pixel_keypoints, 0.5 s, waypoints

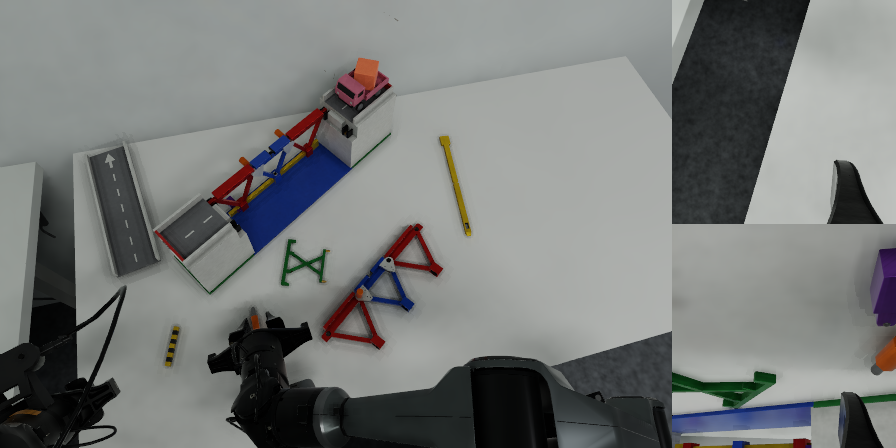R -119 155 700, -20 -26 95, -95 30 -12, 28. L -332 225 575, -20 8 98, 86 -46 22, 37. Camera 740, 0 -43 -90

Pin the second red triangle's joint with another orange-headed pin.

R421706479429630479402644479 L198817500264744501216783499
